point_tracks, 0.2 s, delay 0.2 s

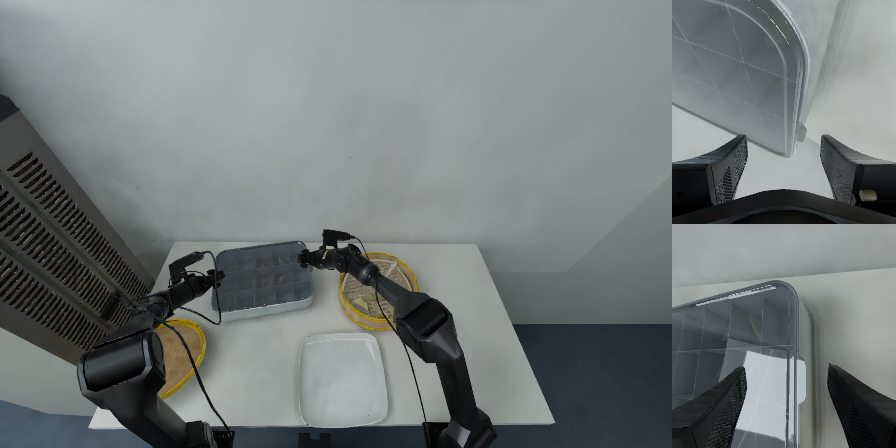R -80 116 951, -49 14 86, 87 15 47, 64. L -385 169 907, 15 -10 98, -90 39 18, 63. Camera 897, 3 -68 -73
0: (328.7, 258.5, 0.848)
1: (299.3, 258.7, 0.932)
2: (323.0, 260.9, 0.971)
10: (186.0, 291.3, 0.789)
11: (200.4, 283.4, 0.915)
12: (222.7, 273.7, 0.900)

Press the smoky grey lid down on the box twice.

0: (330.4, 262.8, 0.865)
1: (301.9, 262.7, 0.950)
2: (324.9, 264.8, 0.989)
10: (183.6, 297.1, 0.804)
11: (194.9, 289.4, 0.927)
12: (217.7, 278.7, 0.918)
